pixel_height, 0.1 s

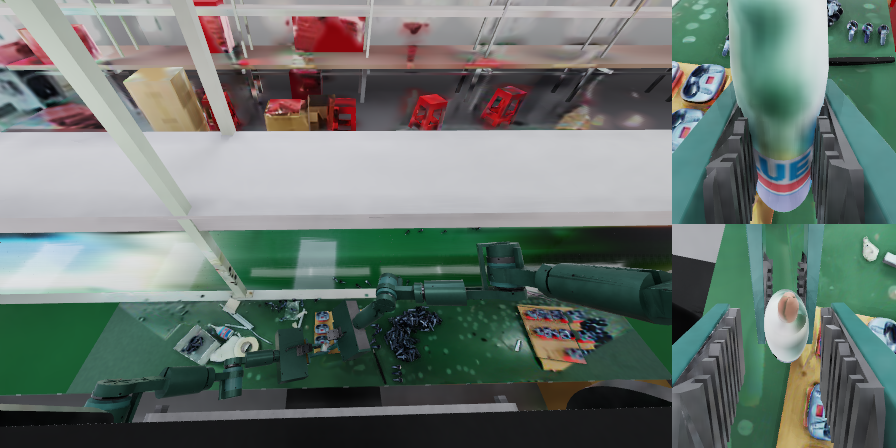R -13 838 188, -49 86 -12, -23 0 97, 25. L -39 912 184, 88 43 20, 23 -1 -97, 16. Base. Camera 1050, 1 76 64, 100 -1 0

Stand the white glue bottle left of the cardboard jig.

R330343212500500500501 L317350137501500499497 B500500500
